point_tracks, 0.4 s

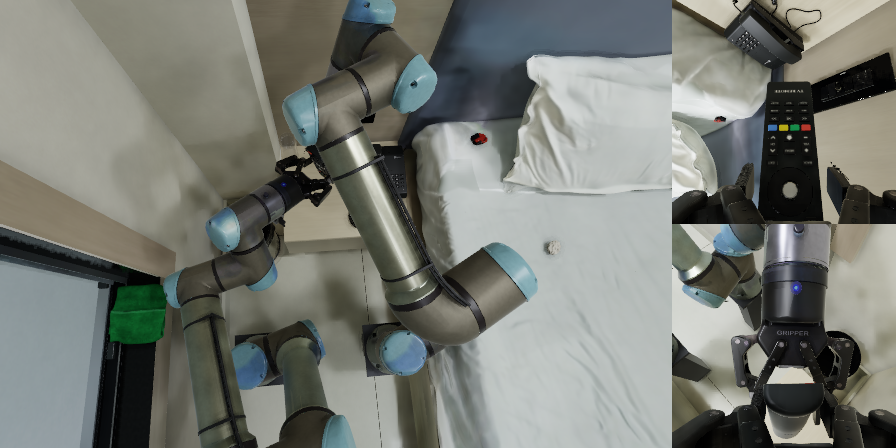R -38 -157 767, -31 56 77, -76 -64 16, 47. L -35 -140 857, 60 -52 61, -74 -65 17, 63. Camera 1568, 3 -29 -96
0: (335.5, 109.2, 0.675)
1: (330.1, 162.3, 0.762)
2: (307.6, 144.2, 0.772)
10: (289.0, 189.7, 0.784)
11: (309.9, 157.2, 0.864)
12: (334.3, 177.9, 0.850)

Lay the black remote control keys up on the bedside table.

0: (335.5, 109.1, 0.675)
1: (323.2, 156.6, 0.765)
2: (314.4, 149.6, 0.769)
10: (290.2, 189.4, 0.785)
11: (316.6, 161.6, 0.861)
12: (329.3, 172.4, 0.854)
